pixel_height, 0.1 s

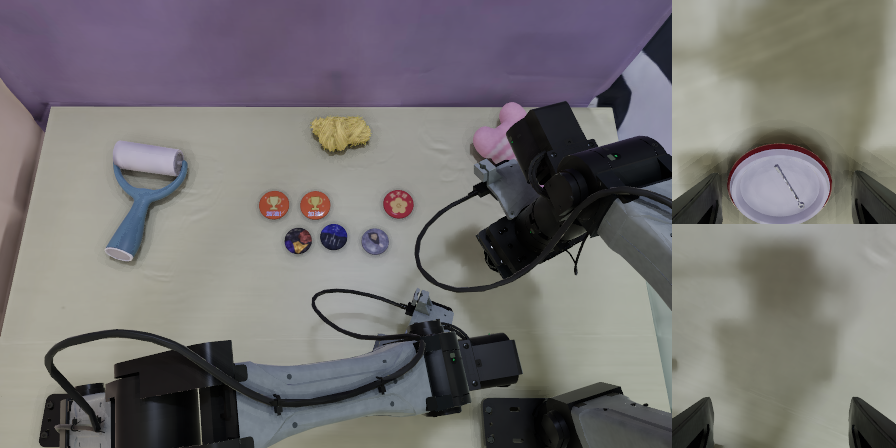R 231 620 161, -1 100 0, 88 1 47, 67. L 91 727 5, 0 100 1, 94 0 -34, 65. Camera 744, -1 95 30, 100 1 0

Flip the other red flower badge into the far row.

R513250124500500500501 L402373015500501501501
